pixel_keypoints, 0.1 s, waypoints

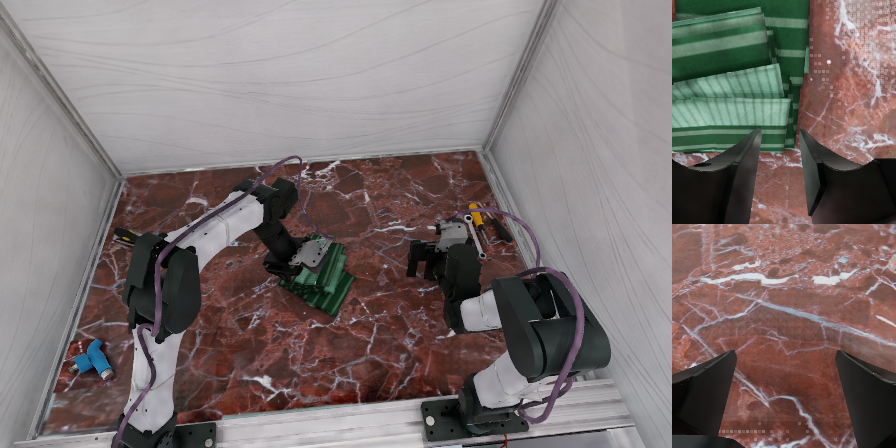R 230 74 929, -10 -54 84, 99 -6 8, 89. L -100 118 886, 44 71 55, -46 70 -55, 32. Camera 854, -1 -57 -82

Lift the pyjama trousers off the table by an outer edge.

R609593500 L431522500451589498465560502
